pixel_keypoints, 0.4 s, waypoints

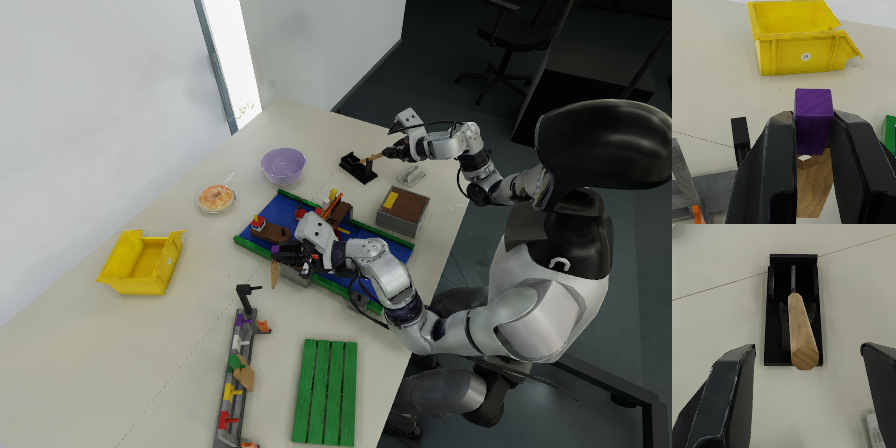R 143 -195 879, -56 -15 82, 75 -51 42, 42. L -105 53 617, -95 -2 31, 22 -76 61, 12. Camera 701, 0 -64 -77

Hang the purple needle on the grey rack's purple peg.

R590386500547395502561382498 L504607489438622451439637462
